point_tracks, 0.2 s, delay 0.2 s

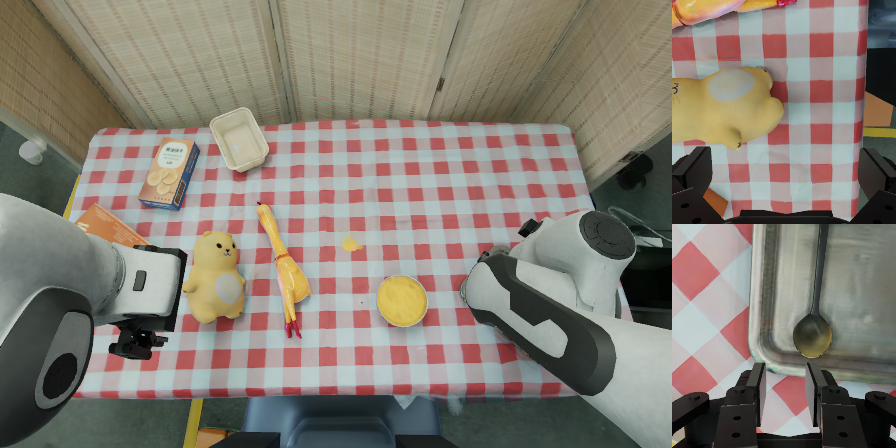R 328 127 754, -3 35 94, 77 60 -20, 25. L -255 126 543, 2 37 93, -2 93 -37, 85. Camera 864, -2 -38 -92
0: (522.4, 271.8, 0.642)
1: (483.9, 278.0, 0.759)
2: (502.4, 291.6, 0.749)
10: (120.7, 292.3, 0.432)
11: (159.2, 344.4, 0.524)
12: (172.8, 273.4, 0.562)

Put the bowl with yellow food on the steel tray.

0: (503.7, 286.9, 0.612)
1: (462.8, 289.4, 0.728)
2: (482.0, 302.5, 0.722)
